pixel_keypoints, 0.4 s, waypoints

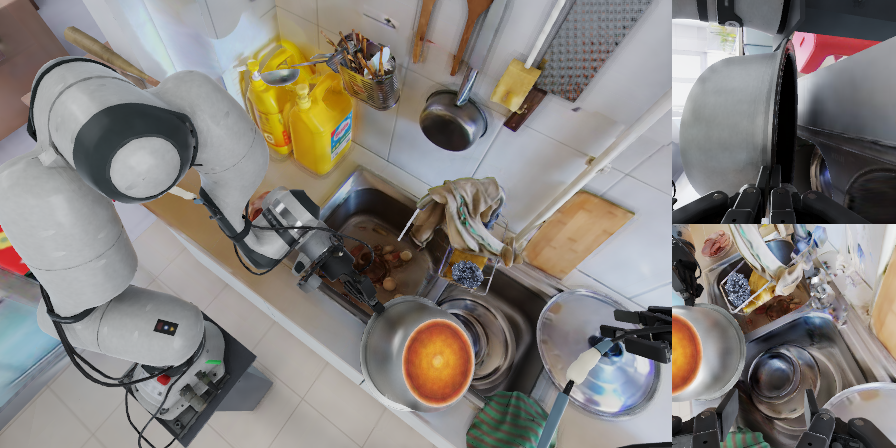R 509 183 675, -53 3 85, 80 -32 51, 59. L 96 191 840, 68 73 -2, -24 25 94, 6. Camera 958, 0 -45 -89

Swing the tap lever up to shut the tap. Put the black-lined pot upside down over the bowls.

R859671500765664498784633502 L518576531553633514556631523
